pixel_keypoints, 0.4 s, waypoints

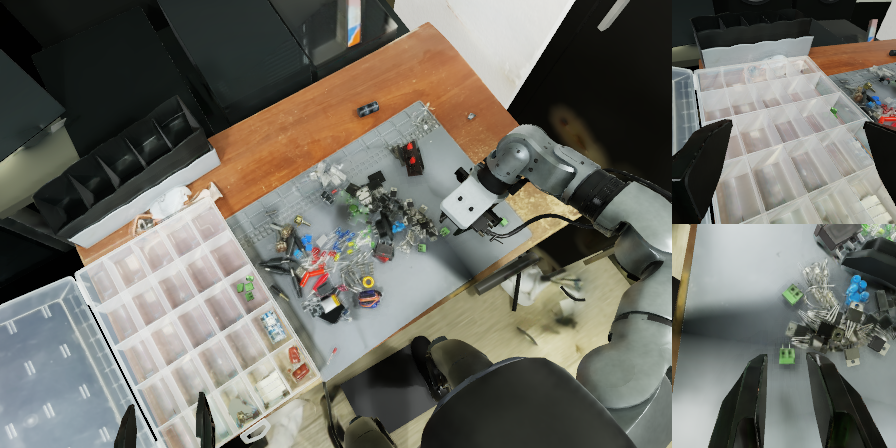R 185 -1 735, -36 57 73, -65 -72 24, 23. L -204 222 555, -14 -84 52, 98 -18 -3, 82. Camera 748, -1 -30 -96

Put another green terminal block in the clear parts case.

R655438541621522536601491537 L327901500375763500290784500
